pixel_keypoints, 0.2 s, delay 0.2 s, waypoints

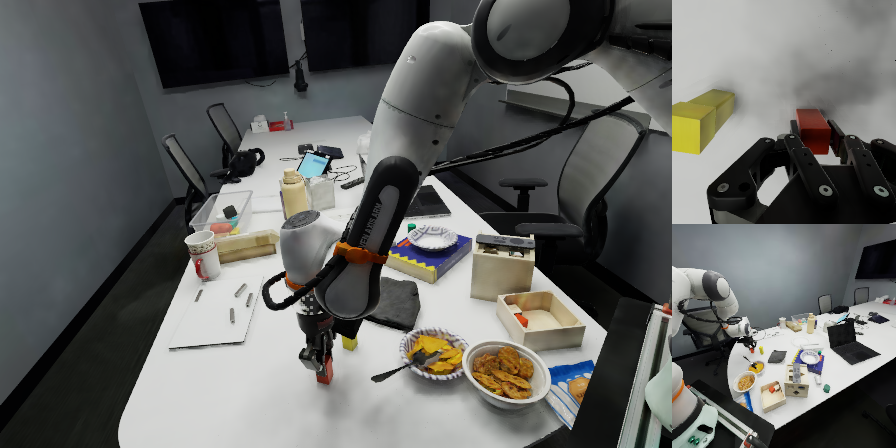R -24 297 753, 11 90 43, -37 44 -82, 36. Camera 630, -10 -90 -43

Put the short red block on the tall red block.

R483627484497680488484713479
